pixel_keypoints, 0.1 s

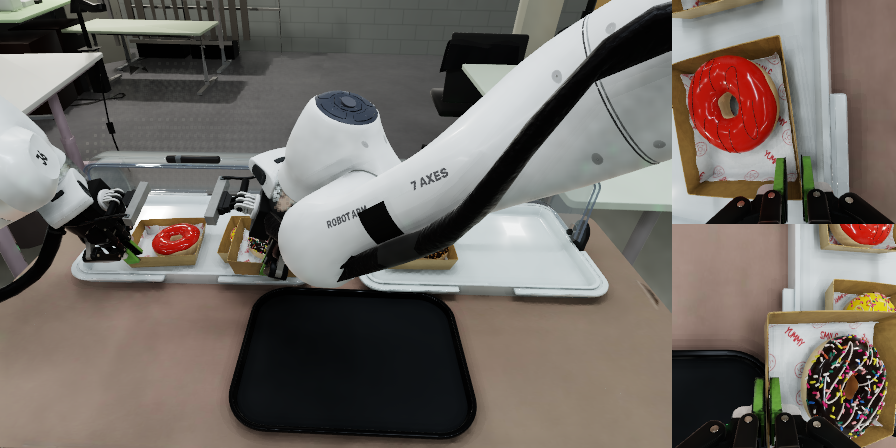R -112 71 695, -38 58 72, 2 -78 63, 4. L -382 56 787, 27 60 75, -1 78 -63, 16. Camera 546, 1 -82 -57

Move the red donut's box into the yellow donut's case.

R455502500432571502434557498 L255486513297558510304530514
